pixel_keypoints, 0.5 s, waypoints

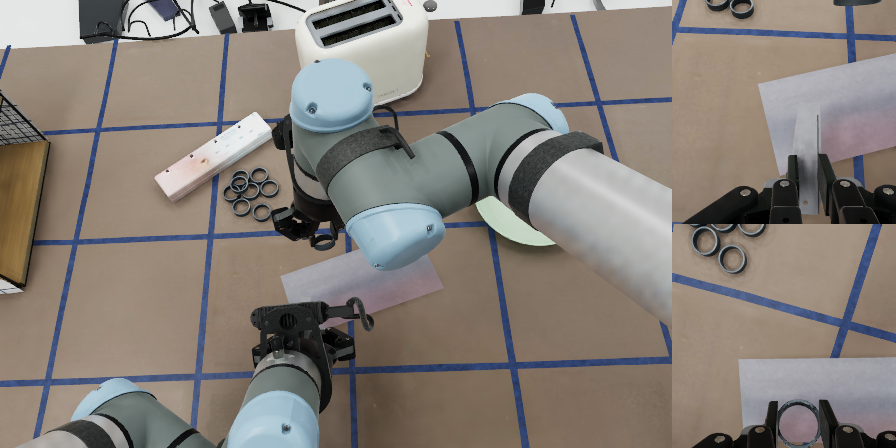R -19 15 746, -4 44 90, 96 -25 16, 31. L -40 150 737, 2 -18 98, 99 -11 -3, 17. Camera 813, -6 -42 -90

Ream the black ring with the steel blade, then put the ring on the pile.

R481430611454476596462463596 L416685536439682530425687528
